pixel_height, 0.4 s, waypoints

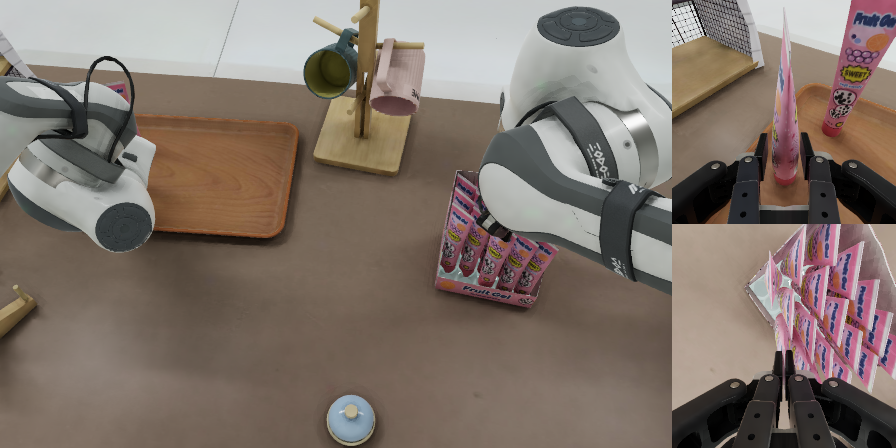R 226 682 463, 3 100 3, 74 -4 67, 5. L -409 794 693, -41 50 77, 88 0 47, 33. Camera 851, -1 82 57, 100 1 0

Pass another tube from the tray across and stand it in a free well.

R504233163500500501496 L103159059500500500468
